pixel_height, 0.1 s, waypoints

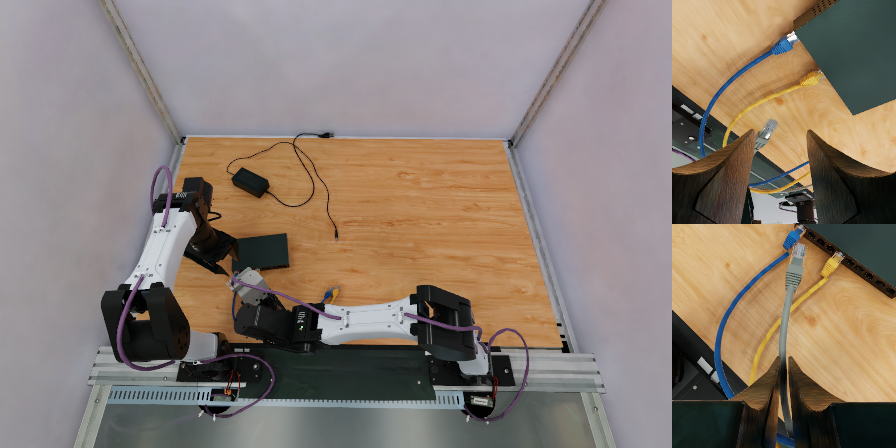R -182 859 270, -56 59 58, 72 -1 70, 5. L -268 836 376, 0 100 2, 48 -2 88, 41. Camera 963, 0 86 51, 100 0 0

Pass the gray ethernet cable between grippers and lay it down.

R248304121500482501496 L213276148496528499508
